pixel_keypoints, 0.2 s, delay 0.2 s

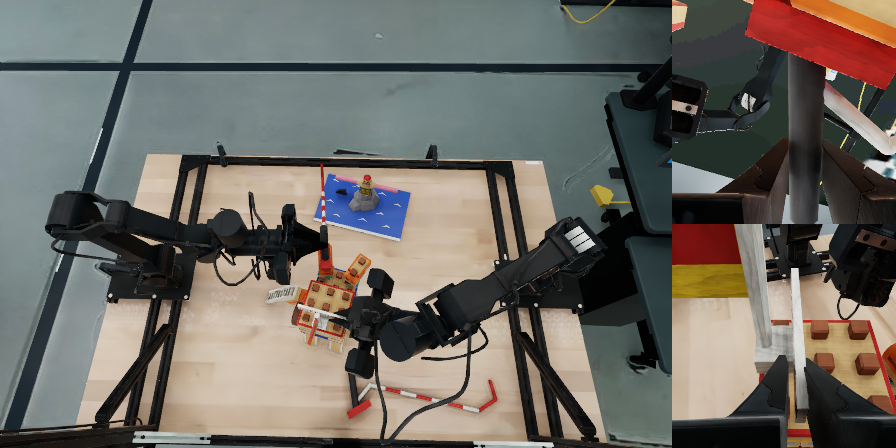R 4 177 762, -82 1 57, 27 -87 40, 5. L -30 36 846, 100 -1 -3, 1 -69 72, 16. Camera 1034, 0 -42 -91

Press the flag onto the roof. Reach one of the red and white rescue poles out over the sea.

R559652500500646501504631498 L429529507485525505485534518
